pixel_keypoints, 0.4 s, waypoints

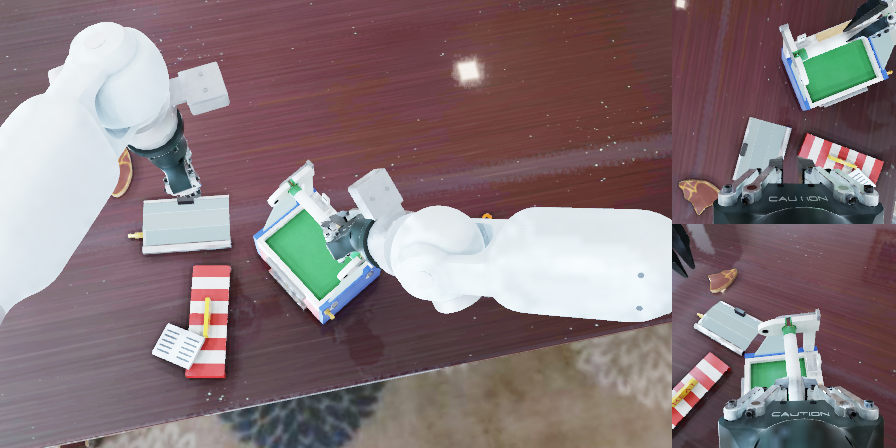R -10 -2 1052, -39 -12 92, 80 -54 27, 15. L -188 -46 1008, 8 33 94, 34 88 -33, 16. Camera 1148, 0 -36 -93

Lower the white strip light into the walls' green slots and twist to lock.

R548494514489501502501493503 L334392501363464501357434500
